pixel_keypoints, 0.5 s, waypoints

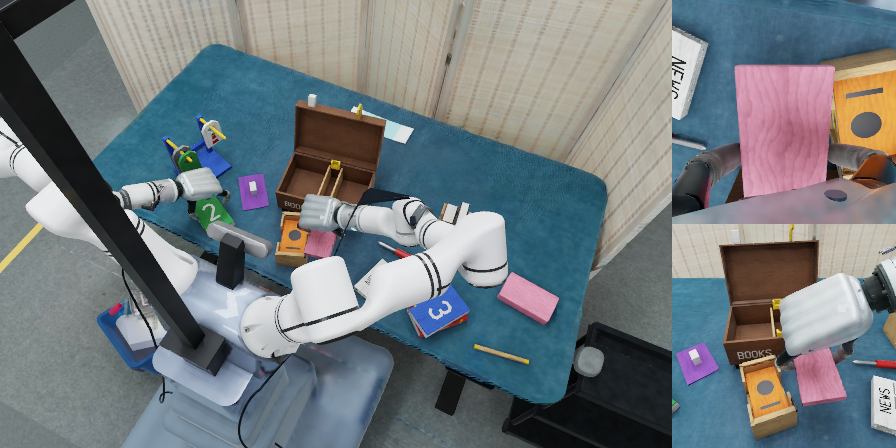R -29 19 1203, 11 45 89, -95 -21 22, 63, tips -4 84 135, -14 136 153, -15 87 76, -34 78 72, -51 80 66. L -341 -41 1325, 9 64 77, 80 -51 32, 74, tips 5 77 139, 18 142 151, 21 87 84, 37 78 73, 54 80 67. Camera 1155, 1 -53 -85

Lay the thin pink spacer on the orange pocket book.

R455468531472502534458501524t500500500i500500500r500500500 L361430500391464501359491499t500500500i500500500
